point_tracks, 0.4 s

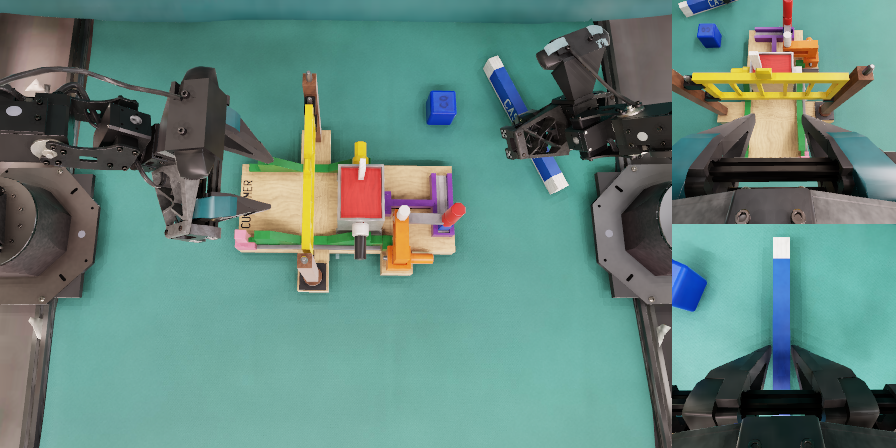R 294 -155 703, -19 -25 95, 92 -37 8, 17. L -82 -48 512, 73 15 66, -2 98 -21, 49. Camera 673, 0 -22 -98
0: (579.7, 127.9, 0.589)
1: (515.1, 128.1, 0.701)
2: (536.2, 119.7, 0.704)
10: (157.4, 154.4, 0.432)
11: (261.7, 211.1, 0.504)
12: (264.8, 152.7, 0.519)

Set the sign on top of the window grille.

0: (579.6, 128.0, 0.589)
1: (519.9, 126.2, 0.702)
2: (531.4, 121.6, 0.704)
10: (20.0, 157.2, 0.410)
11: (160.7, 202.6, 0.459)
12: (161.8, 138.3, 0.473)
